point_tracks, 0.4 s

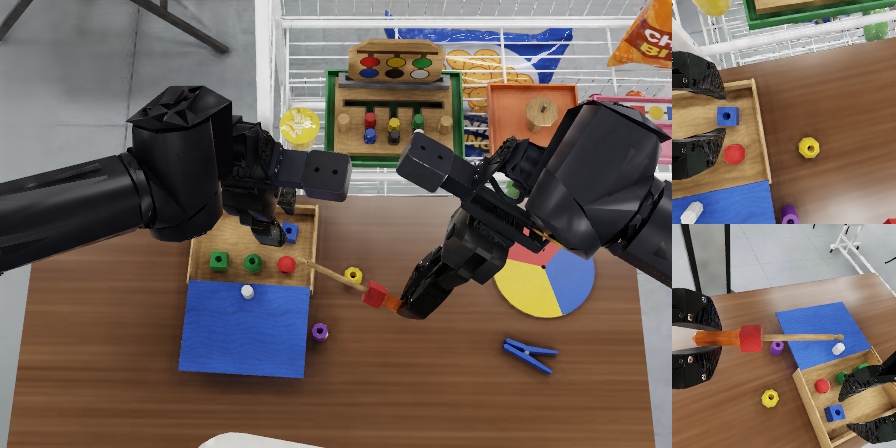R 85 96 941, -48 56 67, 25 -64 72, 16. L -68 -1 1055, 20 34 92, -22 93 -29, 32. Camera 1070, 0 -31 -95
0: (465.6, 250.1, 0.861)
1: (403.6, 315.1, 0.929)
2: (409.2, 293.7, 0.954)
10: (259.1, 189.7, 0.945)
11: (280.4, 241.5, 1.048)
12: (289.9, 205.3, 1.063)

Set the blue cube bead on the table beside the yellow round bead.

0: (465.6, 250.0, 0.861)
1: (405.0, 310.3, 0.934)
2: (408.1, 298.3, 0.949)
10: (262.4, 199.6, 0.970)
11: (283.1, 247.9, 1.073)
12: (291.5, 216.2, 1.087)
